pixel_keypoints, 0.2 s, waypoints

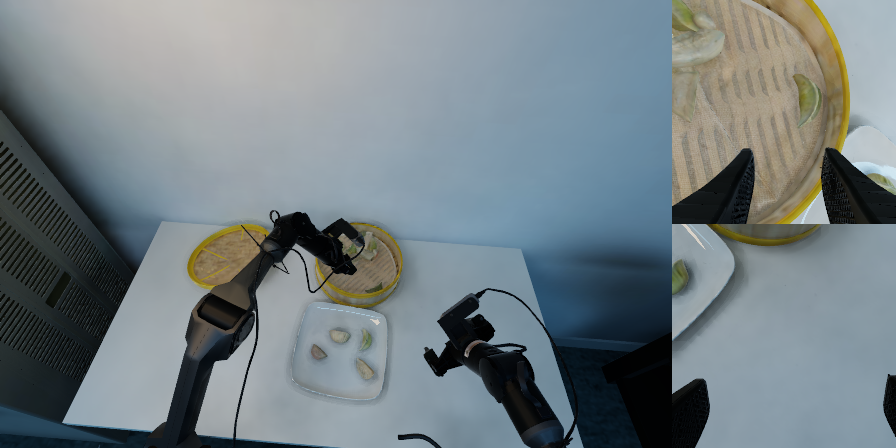R 246 252 774, -10 8 99, 83 -54 13, 98. L 31 110 940, 58 47 66, 47 46 -75, 36. Camera 934, 3 -63 -78

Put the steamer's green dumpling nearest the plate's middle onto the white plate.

R637693500588695499633646501 L488535506521572504513558499
